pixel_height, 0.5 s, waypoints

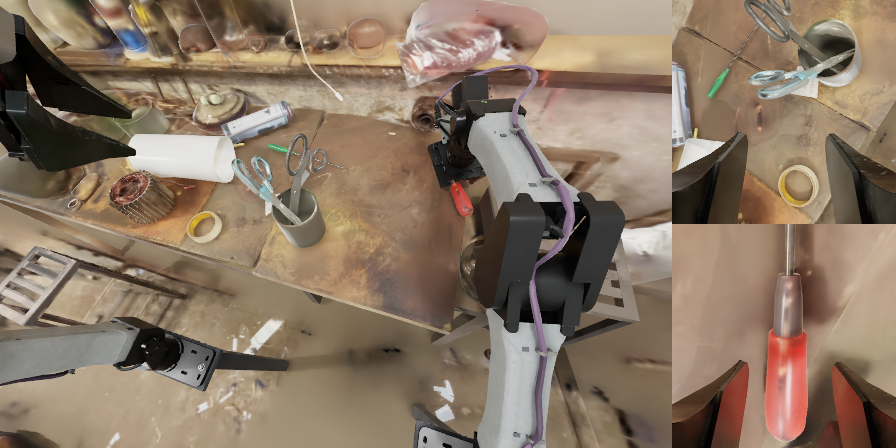R 218 544 402, 12 92 38, 97 -18 13, 52. L -290 187 259, 73 57 38, 20 35 -91, 48. Camera 590, -12 86 49, 99 14 0

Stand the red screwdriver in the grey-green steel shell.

R457188025497502498500 L120128403500500500501
